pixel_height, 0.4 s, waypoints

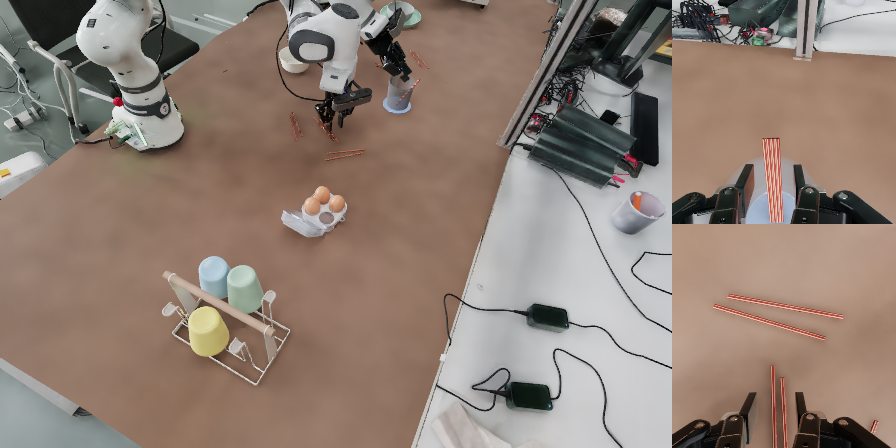R 47 812 951, -1 100 -1, -86 -1 -50, 36. L 278 743 1136, 72 66 -21, -27 -1 -96, 36. Camera 871, 5 82 58, 100 -6 0

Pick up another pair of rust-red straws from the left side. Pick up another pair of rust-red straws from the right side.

R334125059500500500501 L395057163507505512500
